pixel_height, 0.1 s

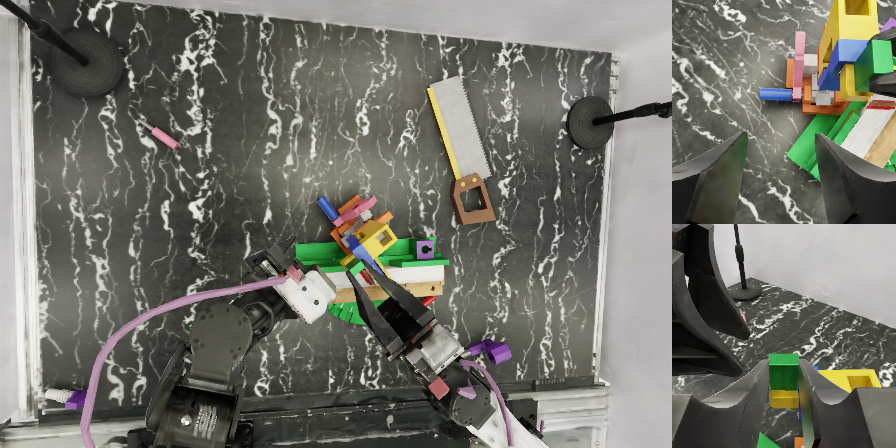R 129 516 -106, -60 -19 78, 79 0 61, 22. L 48 549 -82, 69 44 58, 64 1 -77, 50. Camera 723, 18 98 -7, 98 -18 0

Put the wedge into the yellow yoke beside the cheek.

R362275206499500499478 L302256174500500500501
